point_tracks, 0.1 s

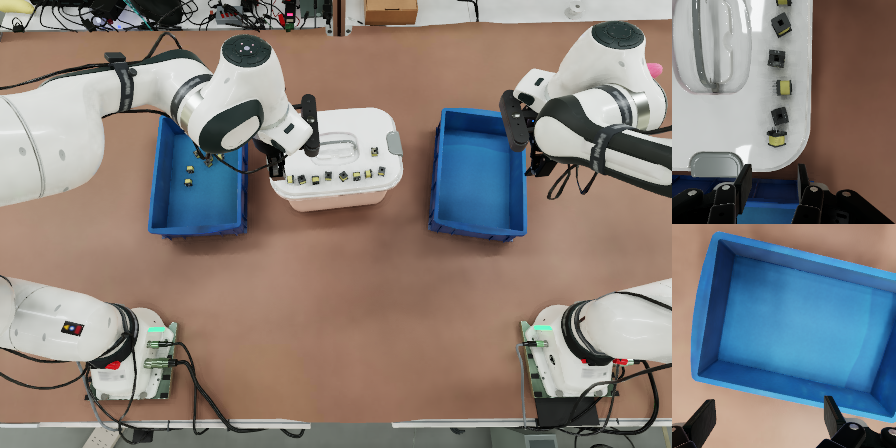R 425 -152 911, 5 35 93, -10 -93 36, 90. L -125 -129 903, 1 34 94, 10 93 -34, 43. Camera 1040, -1 -35 -94
0: (546.5, 126.5, 0.799)
1: (529.5, 178.6, 0.892)
2: (516.7, 136.6, 0.931)
10: (271.8, 137.5, 0.790)
11: (281.0, 179.2, 0.892)
12: (279.5, 154.4, 0.913)

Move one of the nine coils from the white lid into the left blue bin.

0: (546.3, 124.0, 0.796)
1: (527.3, 176.1, 0.890)
2: (514.1, 133.8, 0.927)
10: (274.4, 137.3, 0.792)
11: (282.9, 179.1, 0.894)
12: (281.4, 154.6, 0.916)
